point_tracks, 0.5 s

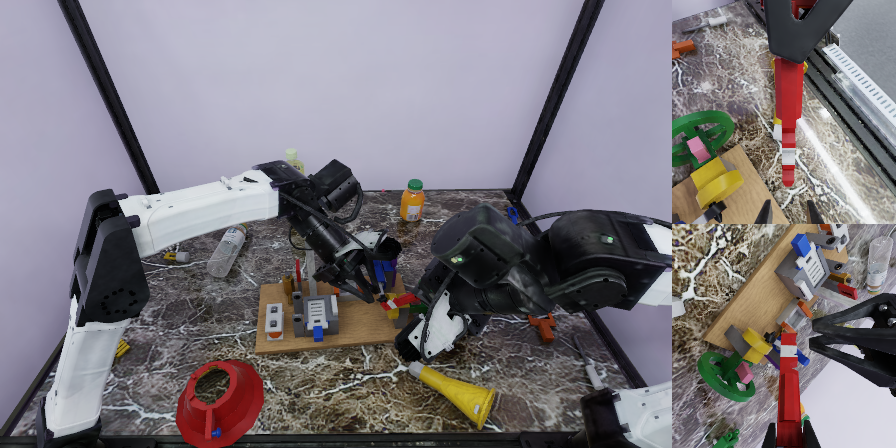R 132 104 521, -37 23 90, -66 -75 -8, 14. L 59 117 589, 64 76 10, -51 52 -68, 20. Camera 653, -1 -76 -65
0: (483.9, 288.7, 0.412)
1: (430.7, 301.5, 0.522)
2: (416.5, 285.2, 0.519)
10: (325.2, 239.3, 0.577)
11: (365.4, 300.5, 0.575)
12: (375.9, 285.1, 0.602)

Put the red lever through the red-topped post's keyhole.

0: (484.2, 289.0, 0.412)
1: (428.5, 298.9, 0.521)
2: (419.3, 288.4, 0.520)
10: (321.7, 234.1, 0.570)
11: (363.8, 295.5, 0.566)
12: (374.7, 279.7, 0.593)
